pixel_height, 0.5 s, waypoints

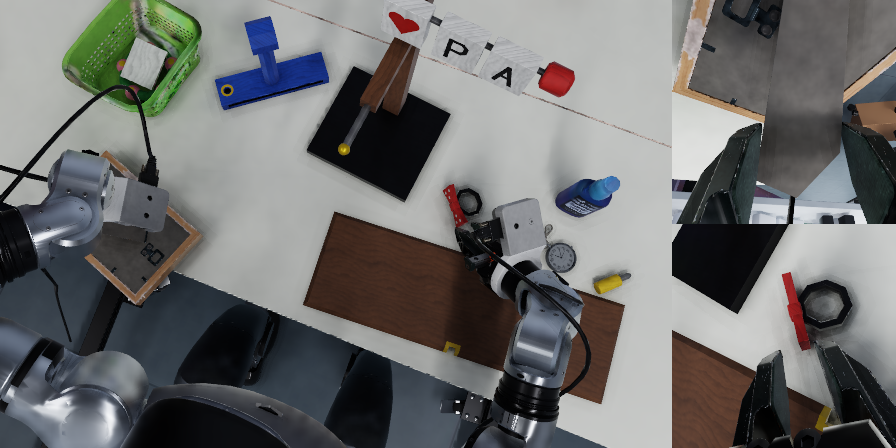R 171 801 147, -40 64 65, 92 26 30, 21. L -304 756 163, -34 94 3, -12 -2 -99, 44. Camera 833, 0 98 19, 100 0 0

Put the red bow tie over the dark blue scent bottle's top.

R466225023500501498494 L087211077500500500490
